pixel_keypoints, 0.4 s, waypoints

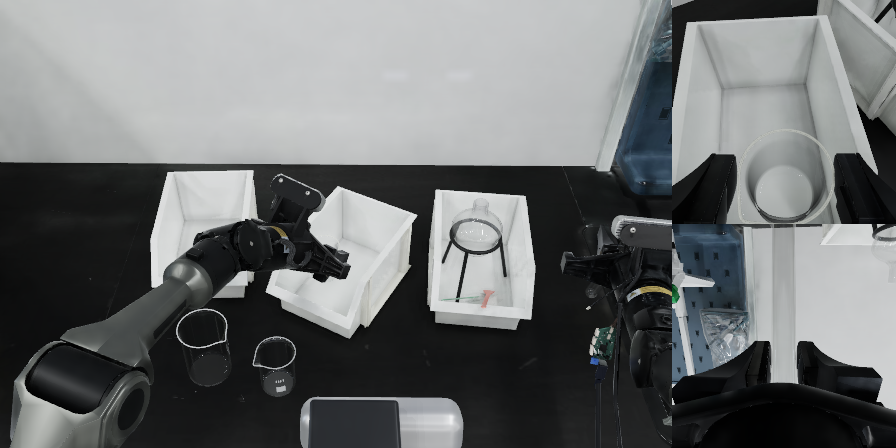R 358 17 873, 12 -55 83, -99 -7 10, 17. L -21 34 999, 49 3 87, 80 39 -46, 45. Camera 843, 0 -75 -66

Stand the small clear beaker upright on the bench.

R805610500790520501774519499 L436538499499553501466529499
